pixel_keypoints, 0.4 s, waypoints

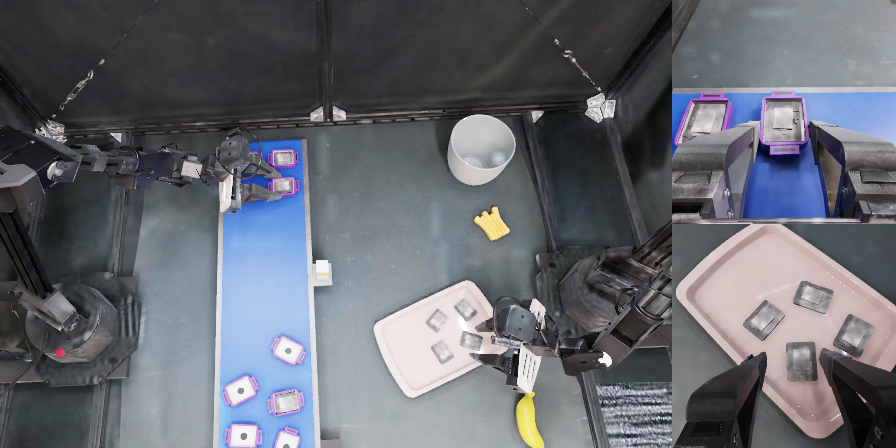R 253 210 975, -70 8 71, 32 -85 42, 41. L -119 -76 1085, 86 16 49, 5 92 -39, 37. Camera 1019, 0 -39 -92

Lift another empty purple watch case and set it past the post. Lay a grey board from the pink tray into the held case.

R706680506637697506646645507 L381422502440465499439417505
